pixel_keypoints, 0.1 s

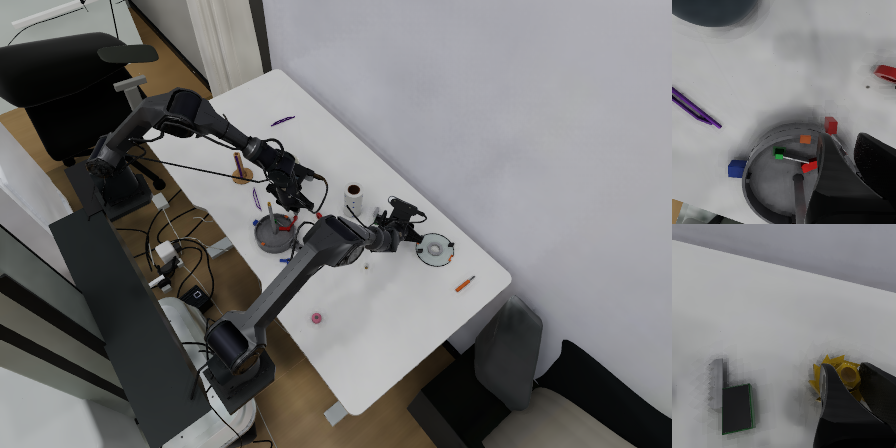R 208 0 1273, 39 -20 90, 86 43 -28, 21. L -125 -44 1245, 5 44 90, 88 40 -24, 20. Camera 1095, 0 -55 -84

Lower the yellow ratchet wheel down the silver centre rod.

R555499471563484471569488475 L460437517467483506454470510
